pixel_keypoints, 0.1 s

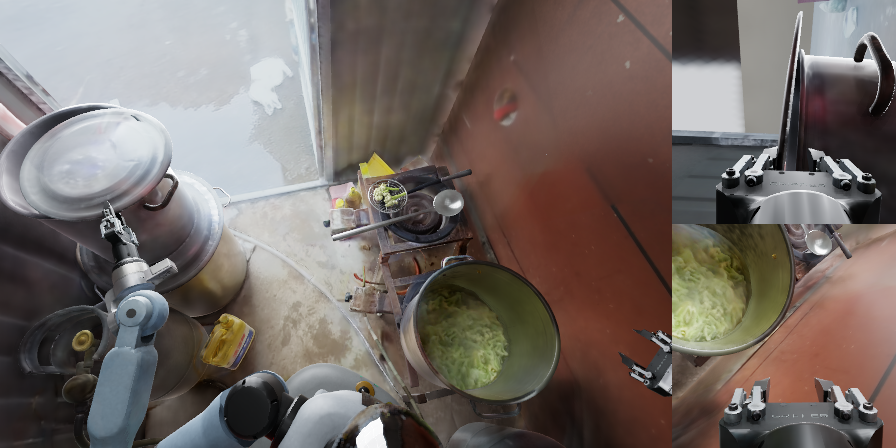R 572 232 644, 21 -5 98, 43 -89 -14, 50. L -555 -40 817, -49 -78 38, 0 44 90, 33. Camera 1155, 0 -44 -90

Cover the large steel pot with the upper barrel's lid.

R840723500781702501803653500 L286523512281474515266457508
